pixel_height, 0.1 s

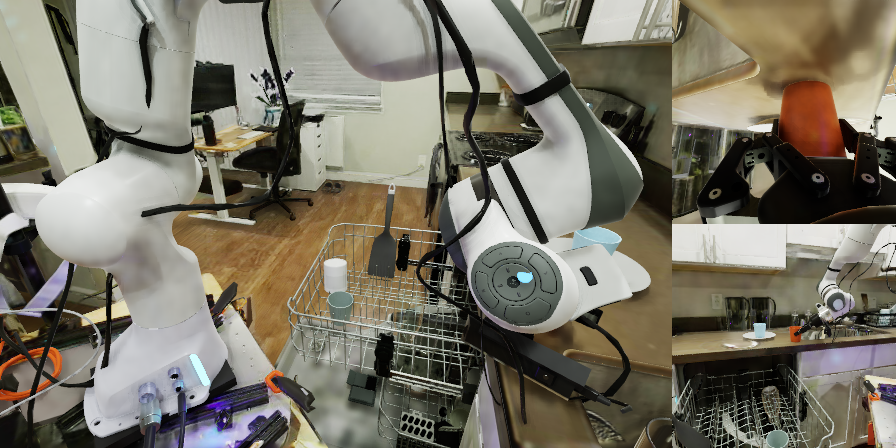R 351 362 425, 58 56 58, -71 0 71, 71. Camera 410, 0 46 89, 100 0 0

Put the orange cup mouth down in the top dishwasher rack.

R546298050494499504460
